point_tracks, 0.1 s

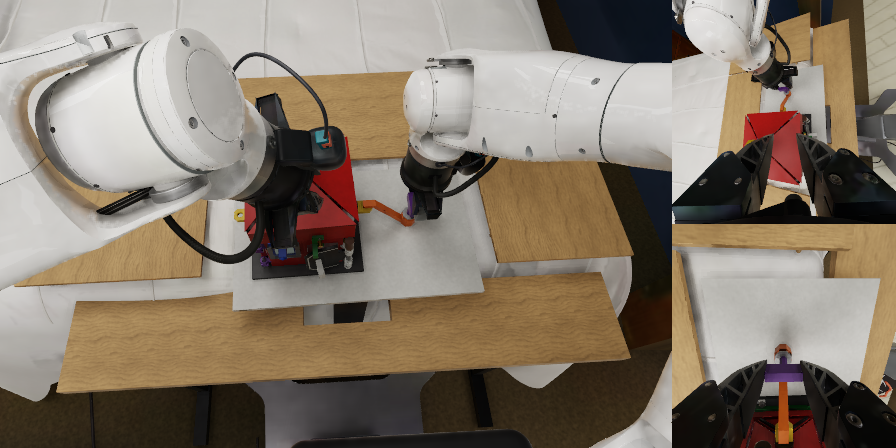R 132 -35 727, 0 44 90, 6 90 -44, 40. L -28 -42 486, 35 8 93, 12 98 -13, 27. Camera 735, 0 -44 -90
0: (425.8, 164.3, 0.620)
1: (410.2, 188.9, 0.740)
2: (415.2, 219.3, 0.714)
10: (257.0, 166.1, 0.374)
11: (313.6, 208.0, 0.483)
12: (309.0, 167.8, 0.489)

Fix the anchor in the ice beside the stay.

0: (425.7, 164.5, 0.620)
1: (413.9, 199.3, 0.732)
2: (411.3, 209.0, 0.724)
10: (257.1, 166.0, 0.374)
11: (313.7, 207.9, 0.483)
12: (309.1, 167.7, 0.489)
